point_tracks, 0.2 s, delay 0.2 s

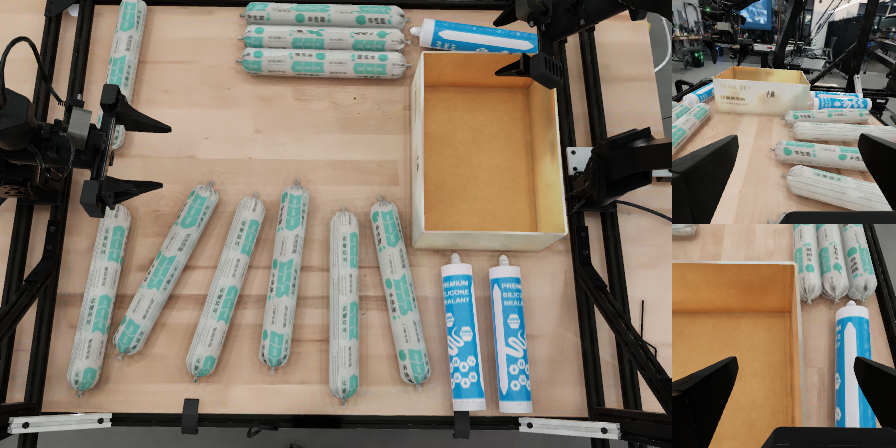R 255 -274 874, -63 16 75, 4 -97 24, 80. L -243 -94 781, 99 8 13, -4 94 -33, 80. Camera 915, 1 -25 -97
0: (574.8, 12.1, 0.783)
1: (501.8, 76.0, 0.861)
2: (499.8, 18.4, 0.886)
10: (68.9, 147.2, 0.765)
11: (154.9, 189.2, 0.764)
12: (164.9, 124.0, 0.797)

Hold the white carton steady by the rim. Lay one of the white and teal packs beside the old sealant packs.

0: (574.9, 12.0, 0.783)
1: (501.8, 75.9, 0.861)
2: (499.8, 18.3, 0.886)
10: (73.7, 151.0, 0.753)
11: (155.9, 209.5, 0.793)
12: (173.6, 141.1, 0.799)
